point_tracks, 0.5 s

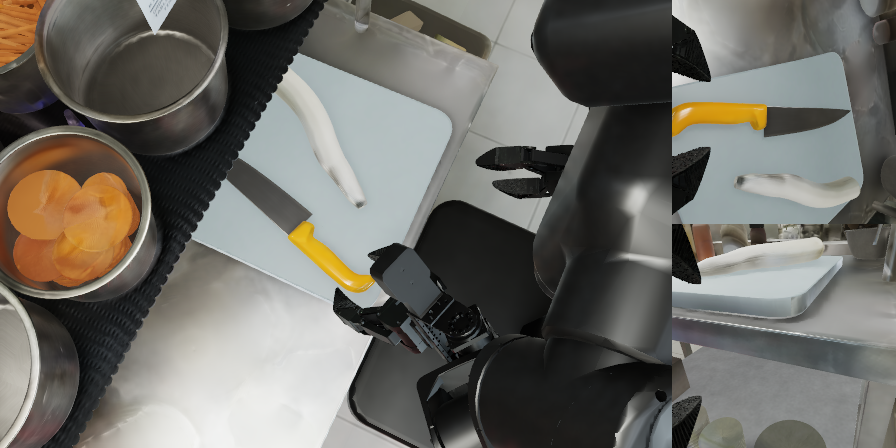R 221 -77 1078, -88 1 48, 46 29 84, 95. L 26 69 917, -51 -26 82, 68 -70 20, 61. Camera 1017, 0 -27 -96
0: (550.1, 172.6, 1.021)
1: (462.4, 163.0, 1.030)
2: (483.2, 188.1, 1.126)
10: (407.5, 306.0, 0.818)
11: (375.0, 253.0, 0.925)
12: (334.9, 295.7, 0.908)

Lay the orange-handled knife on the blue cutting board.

done
